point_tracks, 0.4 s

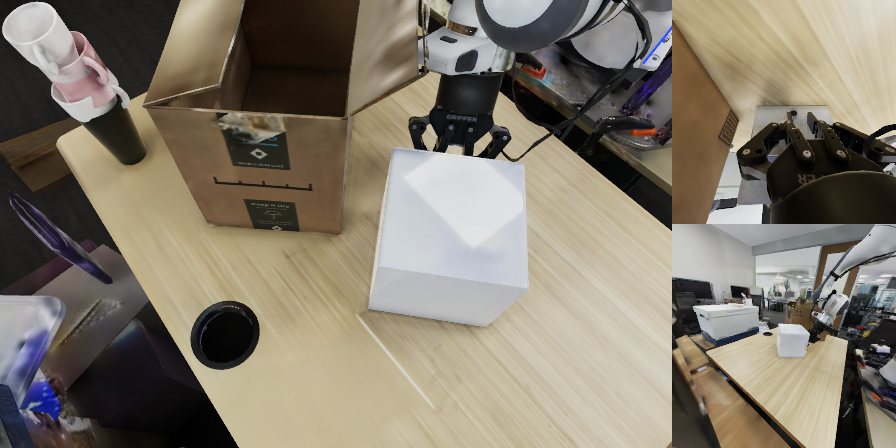R 159 -61 660, -7 81 58, 99 14 -8, 32. Camera 620, 0 -45 -89
0: (465.5, 101.5, 0.591)
1: (428.0, 179.4, 0.662)
2: (464.2, 184.2, 0.658)

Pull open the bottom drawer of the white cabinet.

0: (457.0, 122.1, 0.605)
1: (420.6, 194.5, 0.679)
2: (455.7, 199.3, 0.676)
